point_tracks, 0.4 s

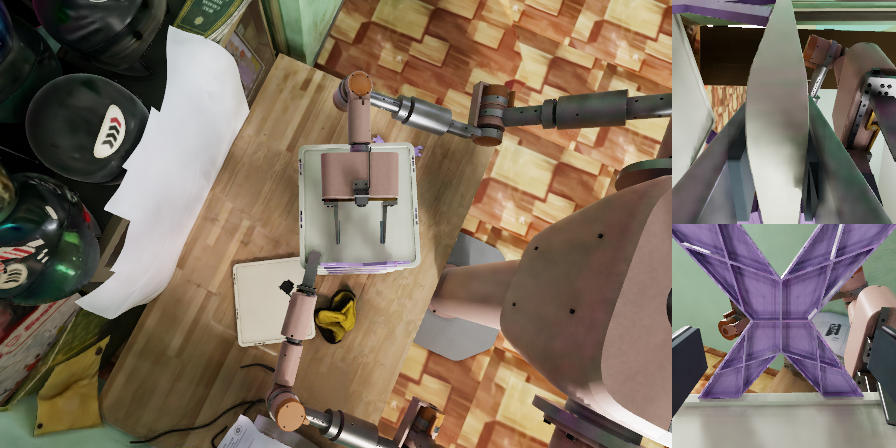R 46 25 755, 1 100 -2, -100 1 0, 77. L -45 73 841, 24 -96 14, -1 -15 -99, 15. Camera 1360, -1 -15 -99
0: (359.8, 174.3, 0.757)
1: (386.1, 237.1, 0.755)
2: (334.8, 237.7, 0.755)
10: (300.2, 315.1, 0.824)
11: (314.1, 258.3, 0.824)
12: (315.1, 259.3, 0.858)

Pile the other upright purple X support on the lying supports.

0: (361.5, 191.6, 0.757)
1: (385.8, 254.6, 0.754)
2: (338.5, 255.1, 0.755)
10: (300.2, 315.1, 0.824)
11: (314.4, 258.4, 0.831)
12: (315.0, 259.0, 0.851)
